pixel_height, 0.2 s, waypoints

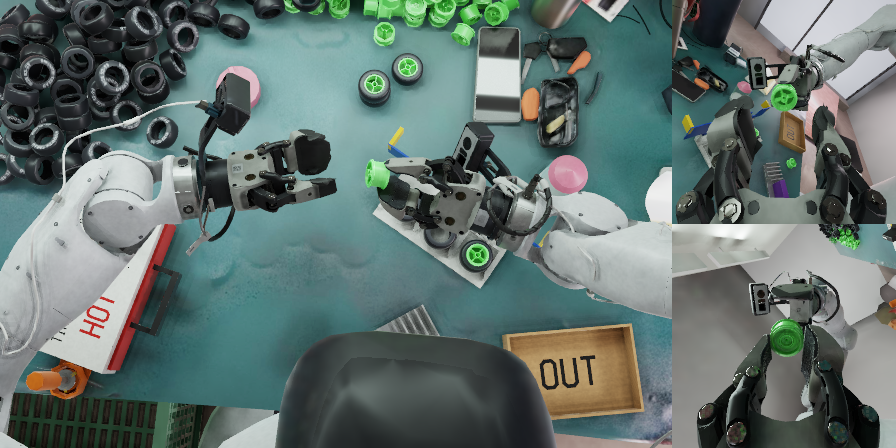R 63 986 229, -94 -3 33, -24 74 -63, 30. L -13 967 234, 99 -1 15, 11 -62 -78, 53. Camera 1299, 0 99 17, 100 0 0

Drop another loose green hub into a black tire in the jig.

R388177313500500500470 L325169330500500500501
